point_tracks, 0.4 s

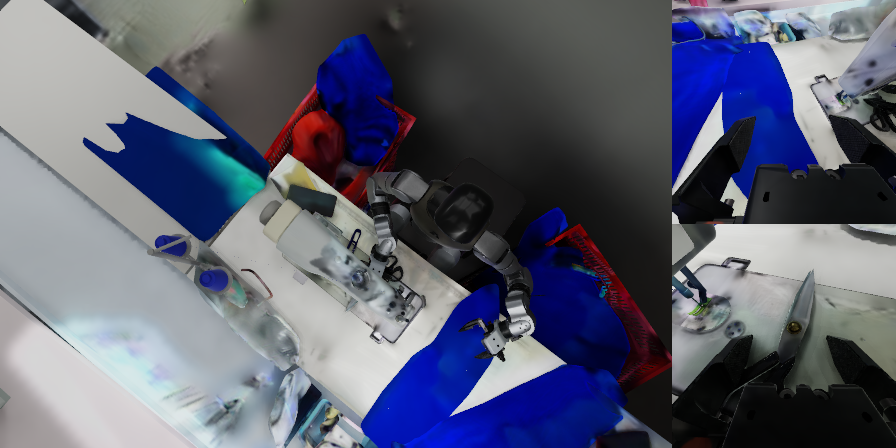R 112 203 1427, -33 85 42, -92 -38 6, 82. L 394 353 1243, -70 48 52, -51 -85 9, 82. Camera 1451, 0 -17 -98
0: (382.2, 254.8, 1.377)
1: (383.0, 289.6, 1.424)
2: (355.2, 277.8, 1.430)
10: (506.4, 329.2, 1.180)
11: (459.9, 328.3, 1.247)
12: (478.6, 358.6, 1.238)

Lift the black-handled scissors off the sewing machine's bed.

0: (382.0, 255.2, 1.377)
1: (377.1, 287.5, 1.426)
2: (360.7, 280.5, 1.430)
